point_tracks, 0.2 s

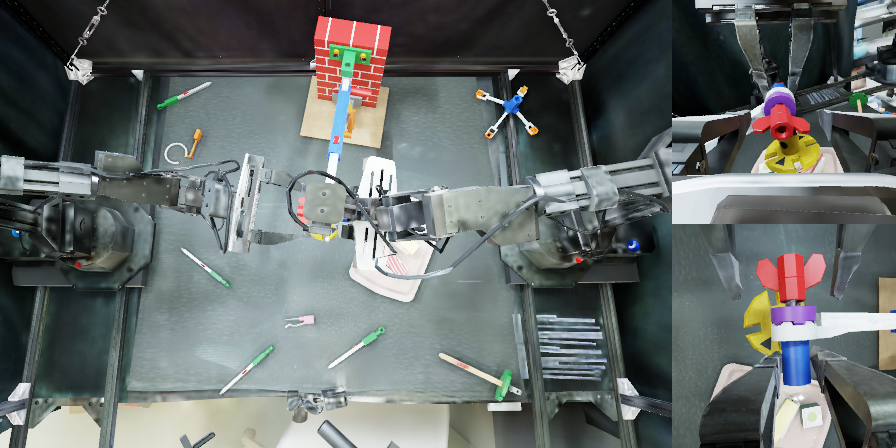R 9 -13 628, -49 -2 87, 12 -99 5, 17. L -45 -17 635, 98 18 3, -18 98 -1, 57. Camera 877, 1 -23 -97
0: (388.1, 215.4, 0.524)
1: (340.1, 227.4, 0.628)
2: (342.9, 203.7, 0.629)
10: (232.2, 199.8, 0.631)
11: (303.2, 237.4, 0.634)
12: (311.9, 189.3, 0.635)

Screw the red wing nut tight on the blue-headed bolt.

0: (388.1, 215.2, 0.524)
1: (340.7, 221.7, 0.628)
2: (342.2, 209.0, 0.629)
10: (232.5, 193.5, 0.623)
11: (305.1, 230.4, 0.625)
12: (313.0, 181.1, 0.625)
